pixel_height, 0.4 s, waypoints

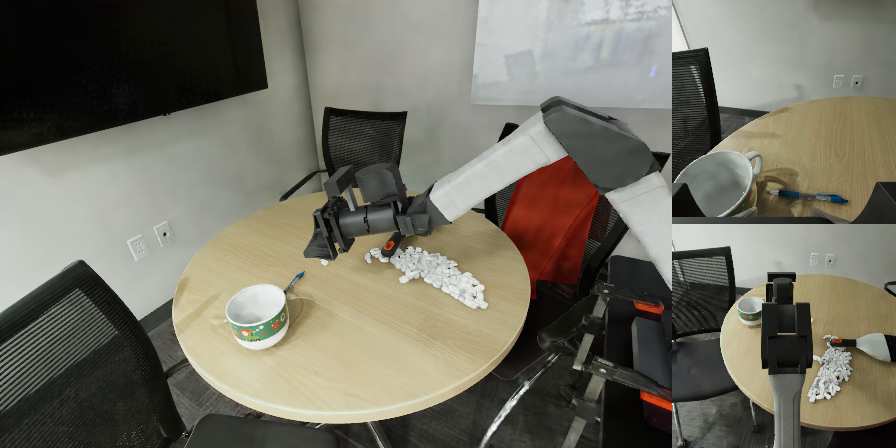R -84 386 594, -91 26 33, 35 5 94, 45. Camera 548, -5 49 87, 100 10 0

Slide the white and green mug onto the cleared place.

R272292133504439491501
